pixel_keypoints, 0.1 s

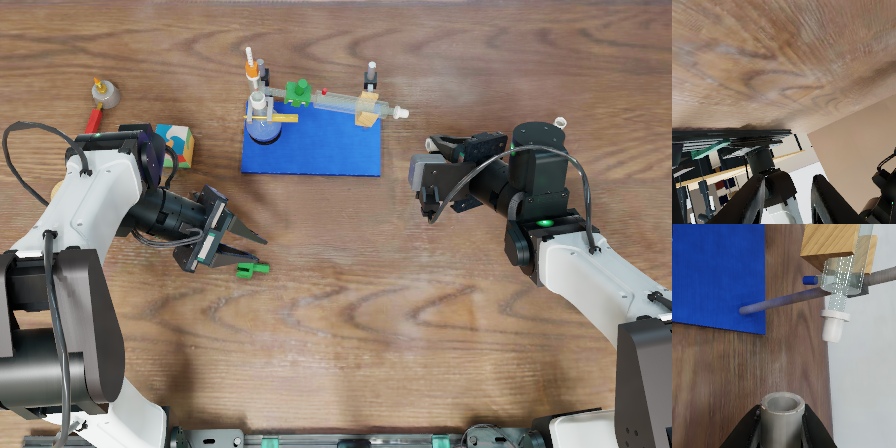R 142 -109 843, -52 -51 68, 7 -82 -57, 18. L -108 33 804, 78 34 52, 44 -89 -7, 24. Camera 906, 1 -32 -95

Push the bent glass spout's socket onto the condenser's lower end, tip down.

R658421507602372506606353519 L337490500427513500411561500
